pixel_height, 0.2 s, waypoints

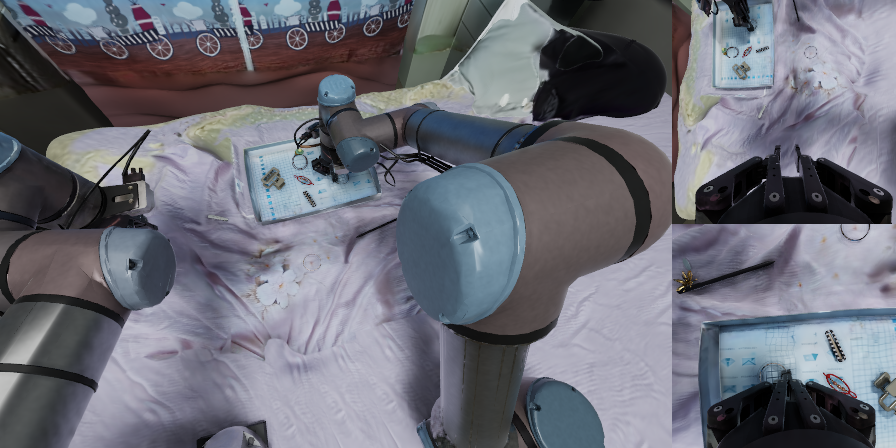R -6 731 484, -2 100 0, -98 -2 -21, 2. L -357 516 208, -3 99 14, 23 14 -96, 24. Camera 785, 0 91 41, 100 0 0

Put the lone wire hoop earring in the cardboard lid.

R334177051500500500498 L149236269500500500499
